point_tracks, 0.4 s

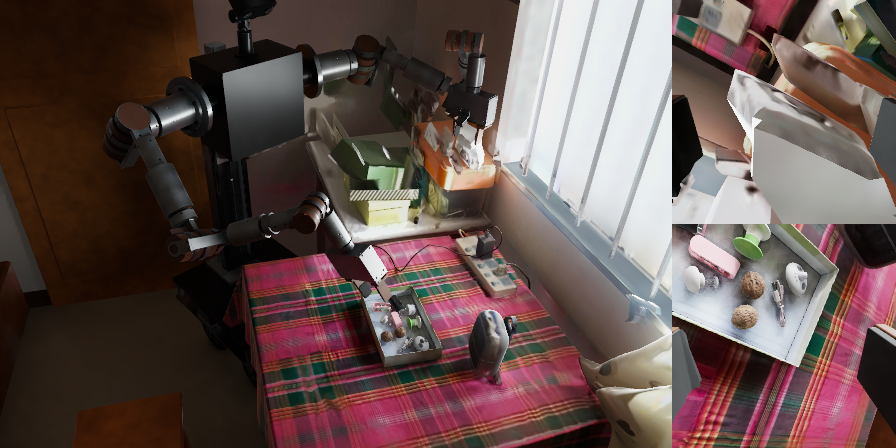R 99 172 1441, 51 78 37, 57 2 -82, 71. L 400 -270 1763, 2 82 58, -69 -41 60, 72. Camera 1117, 0 -83 -56
0: (351.7, 256.4, 1.397)
1: (364.6, 290.9, 1.479)
2: (387.4, 295.1, 1.403)
10: (471.8, 98.5, 1.694)
11: (454.8, 130.9, 1.791)
12: (479.7, 140.4, 1.736)

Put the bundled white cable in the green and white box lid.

done
